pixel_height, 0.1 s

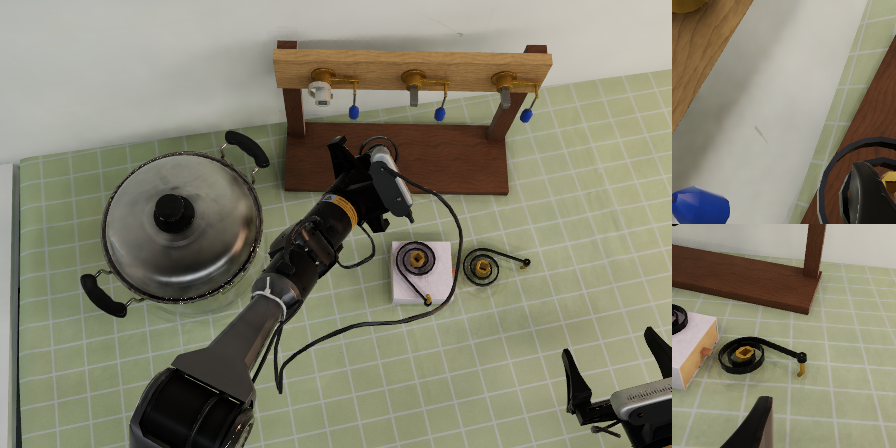R 347 834 131, -20 34 92, 97 -8 24, 100. L 65 851 403, 47 45 76, 45 62 -64, 20. Camera 987, 0 94 34, 100 0 0

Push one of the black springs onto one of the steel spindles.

L389156163522512507480
